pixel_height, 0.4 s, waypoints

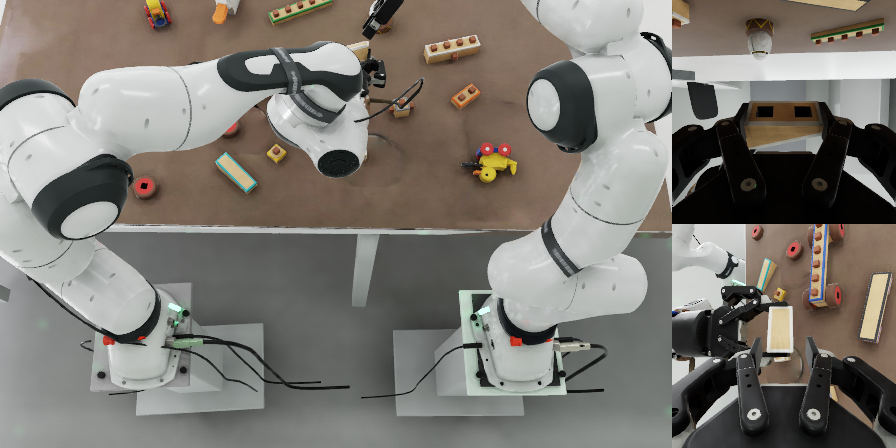R 65 932 780, -57 67 -47, 7 61 79, 49. L 32 970 754, 8 36 93, -100 -1 9, 64. Camera 1153, 0 93 36, 100 0 0

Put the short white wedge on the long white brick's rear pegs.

R358046198501499499501 L353053182500500500460
